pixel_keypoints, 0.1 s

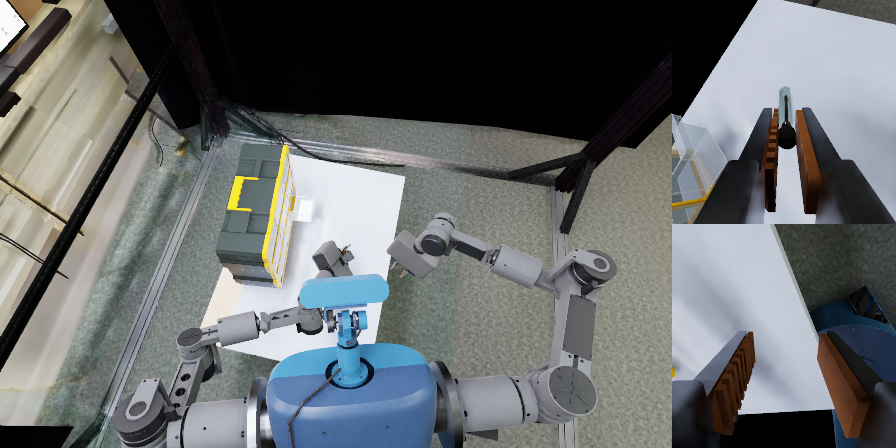R 197 146 1188, -27 51 82, 77 62 -13, 30. L 29 88 1229, 35 -38 86, 48 86 19, 8. Camera 1284, -1 -45 -89

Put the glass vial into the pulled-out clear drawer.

R578543500556562499567575500 L489541504499520507498513507
